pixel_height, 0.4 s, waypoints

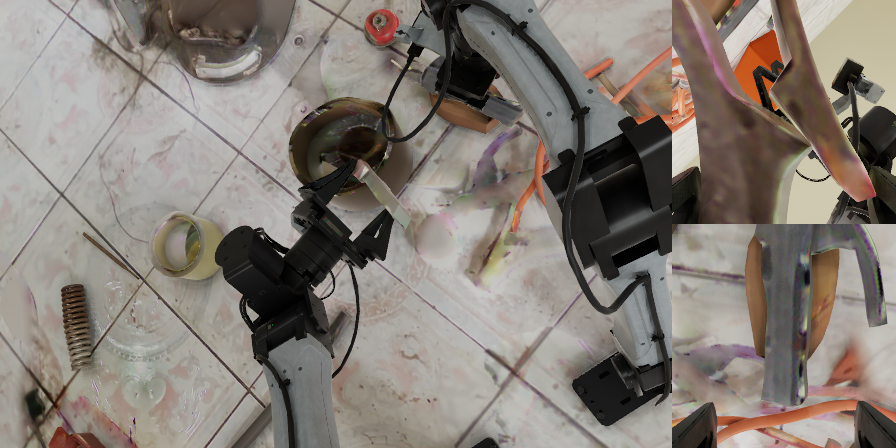R -54 722 334, -8 100 4, 51 0 86, 66. L -195 659 174, 59 25 77, -46 -68 57, 81. Camera 868, -34 92 19, 94 34 0

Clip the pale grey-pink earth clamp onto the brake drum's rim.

R480079147500500499499 L371190196498500500459
